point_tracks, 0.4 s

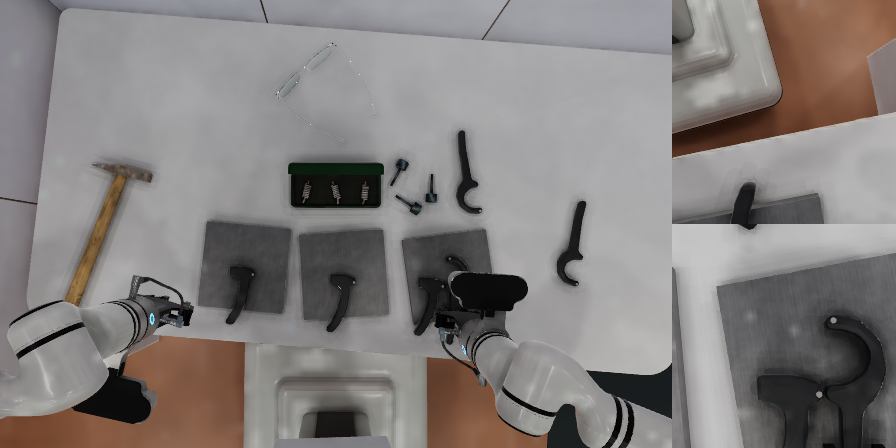R 205 152 831, 1 -8 100, 100 7 0, 25. L -255 128 761, 0 5 100, -96 -27 1, 28. Camera 868, 0 -6 -100
0: (474.5, 333.6, 0.711)
1: (441.9, 311.5, 0.831)
2: (467.9, 313.4, 0.831)
10: (144.3, 315.9, 0.641)
11: (159.8, 301.2, 0.761)
12: (188.8, 309.3, 0.760)

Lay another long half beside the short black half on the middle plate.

0: (479.3, 337.3, 0.687)
1: (444.6, 313.9, 0.807)
2: (472.1, 315.9, 0.807)
10: (144.2, 316.2, 0.641)
11: (159.6, 301.2, 0.761)
12: (188.9, 309.5, 0.760)
